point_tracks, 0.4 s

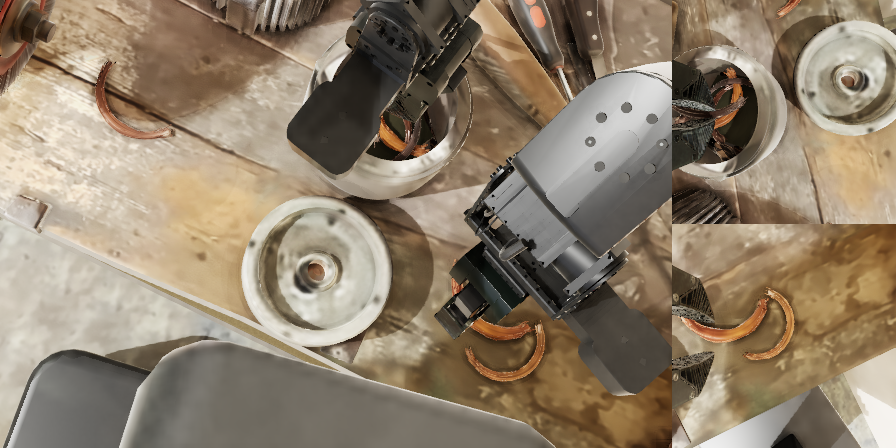R 129 76 830, -6 31 95, -77 59 -24, 29. L 44 -111 771, -8 15 99, -80 -60 3, 8. Camera 840, 17 -19 -97
0: (505.9, 271.1, 0.717)
1: (493.9, 289.3, 0.836)
2: (455.5, 321.1, 0.825)
10: (408.9, 47.4, 0.653)
11: (374.0, 86.0, 0.771)
12: (399.8, 105.3, 0.770)

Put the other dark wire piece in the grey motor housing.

0: (504.7, 273.9, 0.718)
1: (492.7, 291.8, 0.838)
2: (454.4, 324.1, 0.826)
10: (413.4, 49.9, 0.651)
11: (383.0, 90.2, 0.770)
12: (401.6, 103.9, 0.769)
